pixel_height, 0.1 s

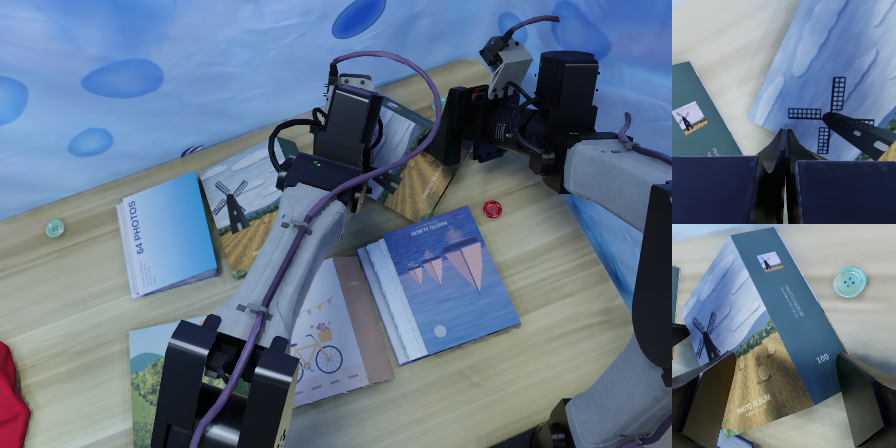R 153 715 376, -61 57 55, 79 44 43, 82. L 1 734 326, 5 81 59, 100 0 -8, 0. Camera 762, -1 95 32, 100 1 0

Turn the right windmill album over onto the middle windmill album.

R444163045489501507499 L332161022508492500501
